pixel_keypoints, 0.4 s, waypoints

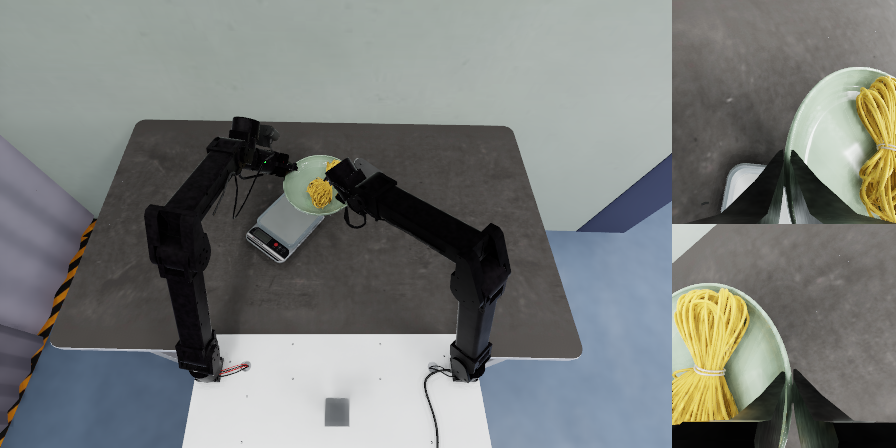R 43 -72 927, -3 -11 99, 83 56 9, 6. L -124 -155 972, 58 2 82, 79 24 -56, 5. Camera 919, -1 -50 -87

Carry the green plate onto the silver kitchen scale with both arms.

R486484503484477503489482502 L392428504430438505425437501
